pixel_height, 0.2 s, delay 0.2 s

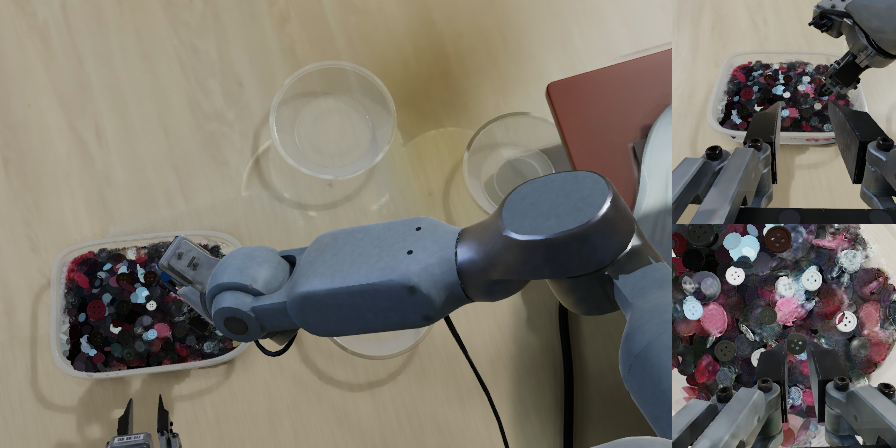R -177 1379 283, -30 94 17, 54 2 84, 13. L -209 1197 127, -10 57 81, 99 -1 13, 31. Camera 1428, 0 96 27, 100 0 0

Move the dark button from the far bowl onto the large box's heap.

R200299049500499500515 L146405231500500500499
